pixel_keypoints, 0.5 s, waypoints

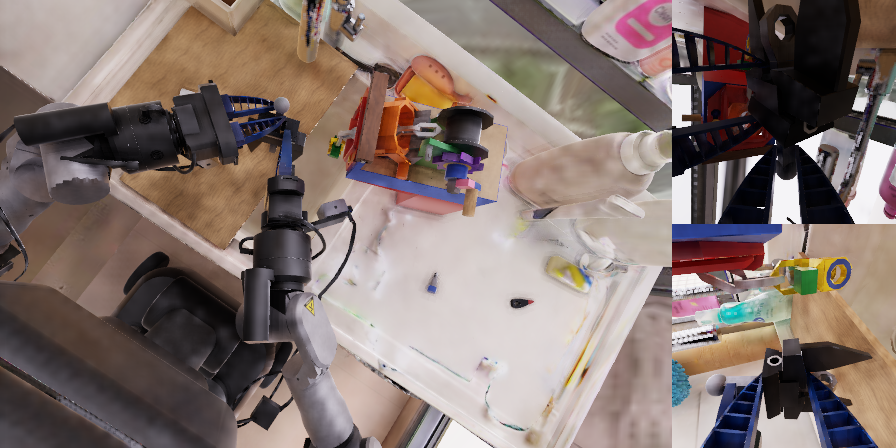R -89 -134 633, -1 -95 33, -25 32 91, 42. L -94 -172 579, 89 -29 35, -37 -90 21, 18. Camera 743, 15 -8 -98

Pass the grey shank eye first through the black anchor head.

R445481499448377531446386470 L362366527437335522441351528
